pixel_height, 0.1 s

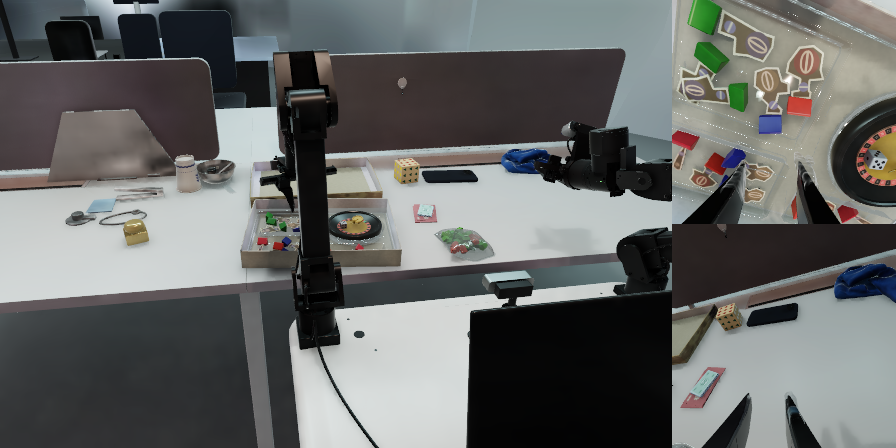R 457 400 962, -26 31 92, 94 30 17, 25. L -80 480 953, -1 100 4, 93 0 38, 35. Camera 559, 0 48 88, 100 0 0

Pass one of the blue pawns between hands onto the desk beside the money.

R543171160496499504499 L299209071494496498499
